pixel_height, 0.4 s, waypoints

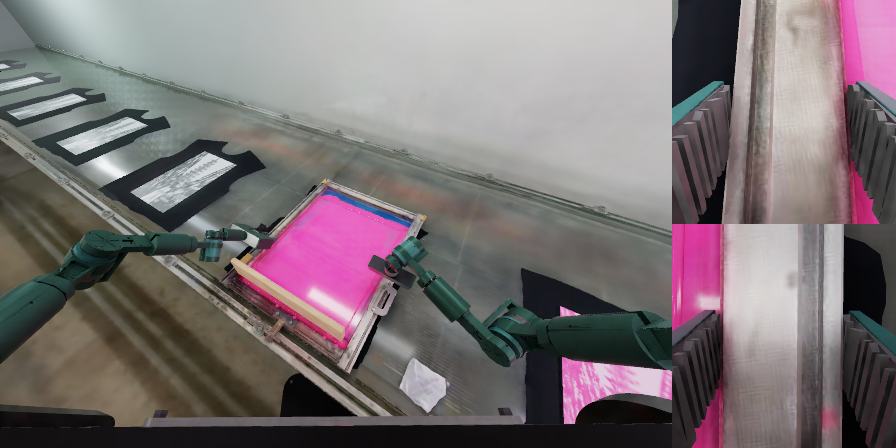R 206 800 431, 19 91 36, 85 3 -52, 45. L -298 800 625, 32 77 55, 85 1 -52, 45. Base. Camera 833, 0 75 66, 100 0 0

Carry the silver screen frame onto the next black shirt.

R390277030500500500455 L270238031500500499455 B500500500
